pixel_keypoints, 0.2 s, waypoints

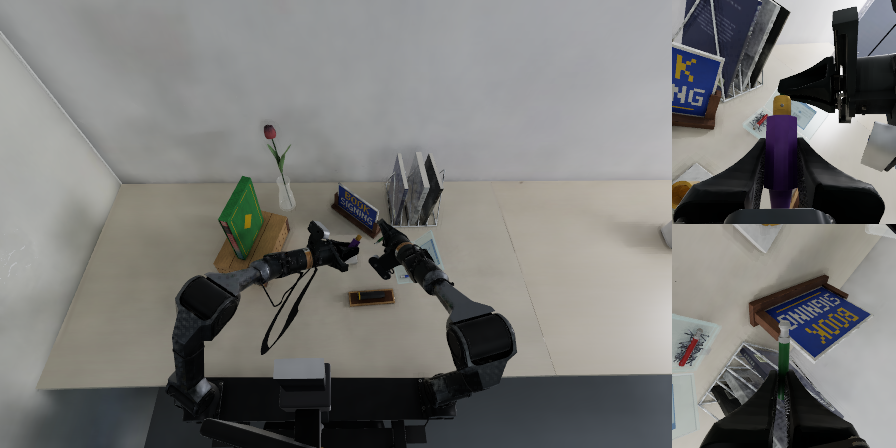R 155 34 1029, -18 -29 94, -59 -73 -34, 6. L 45 70 994, 87 -15 46, 48 41 -78, 22. Camera 1043, 1 -53 -85

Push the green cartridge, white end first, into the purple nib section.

R568529489547502475544497474 L478549500517539509514535491
